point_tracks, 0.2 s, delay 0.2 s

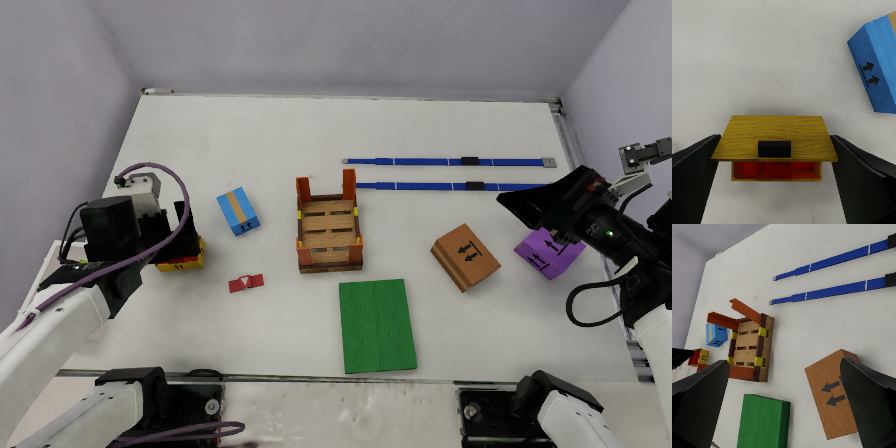R 298 -33 565, -45 -62 65, 74 14 65, 91. L -326 27 696, -9 -34 94, 99 -11 5, 86. Camera 706, -1 -45 -89
0: (591.3, 253.4, 0.487)
1: (507.6, 196.4, 0.528)
2: (535.4, 209.1, 0.601)
10: (145.4, 264.9, 0.584)
11: (198.1, 234.7, 0.699)
12: (143.3, 240.8, 0.693)

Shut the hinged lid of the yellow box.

0: (591.3, 253.4, 0.487)
1: (507.5, 196.5, 0.528)
2: (535.5, 209.2, 0.601)
10: (145.2, 264.7, 0.583)
11: (199.1, 234.0, 0.699)
12: (141.0, 240.3, 0.692)
